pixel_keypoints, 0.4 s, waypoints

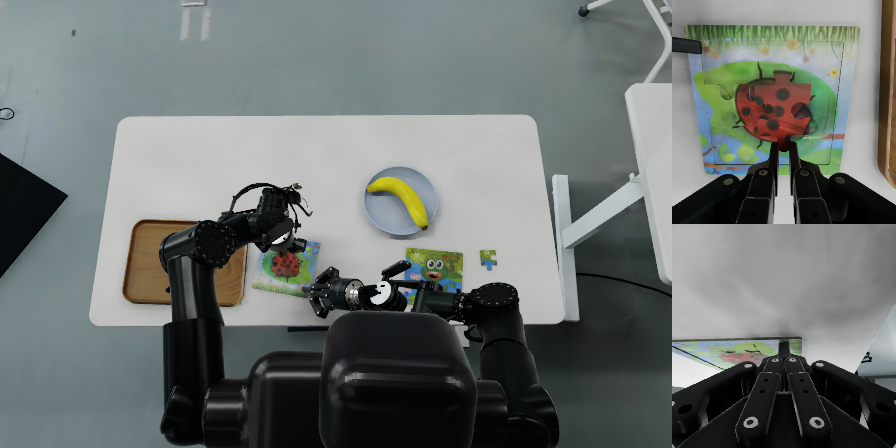R -72 167 1294, -71 3 71, -27 91 -31, 0. L -135 66 1298, 0 32 95, -98 -17 6, 11. Camera 1296, 0 -32 -95

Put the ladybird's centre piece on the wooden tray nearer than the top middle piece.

R507606504476595505473606505 L415516492419536492427538493
